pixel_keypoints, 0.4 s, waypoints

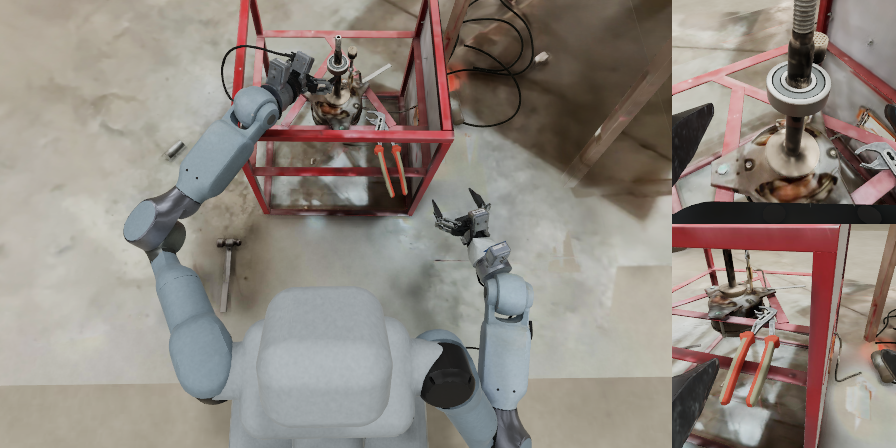R 301 -79 1047, -28 -80 53, 95 -29 6, 101. L -38 -429 1103, 48 -57 67, 84 51 -18, 101. Camera 1514, 1 -31 -95

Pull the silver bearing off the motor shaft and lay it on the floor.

L483280564520278565486249562
